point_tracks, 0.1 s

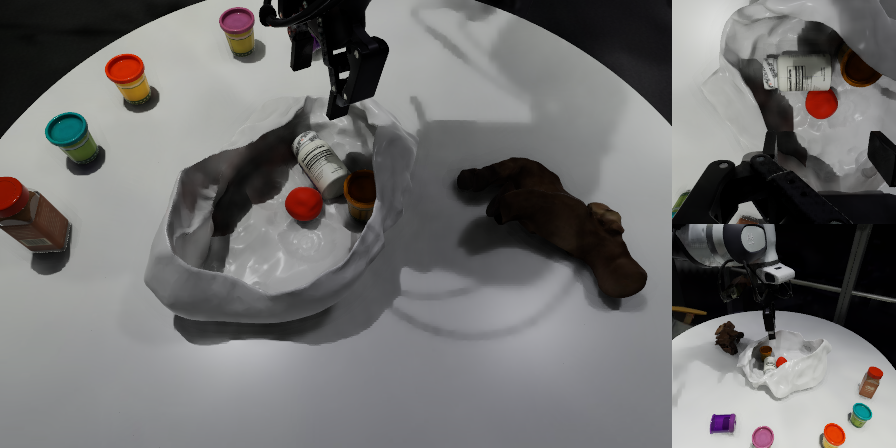R -17 -137 505, -14 53 84, 51 76 -39, 67. Camera 563, 0 -46 -89
0: (335.3, -25.3, 0.404)
1: (298.0, 60.0, 0.522)
2: (341.2, 116.8, 0.488)

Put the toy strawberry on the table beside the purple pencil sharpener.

0: (335.0, 23.8, 0.409)
1: (298.1, 94.6, 0.527)
2: (340.4, 154.5, 0.494)
